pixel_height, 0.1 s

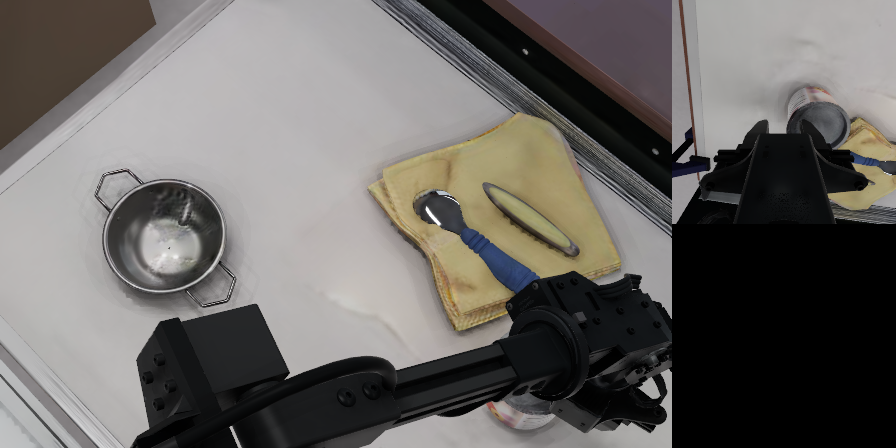R 171 717 180, 3 100 0, -83 3 55, 31. Camera 790, 0 92 40, 100 0 0

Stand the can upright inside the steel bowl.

R572392066500499501501
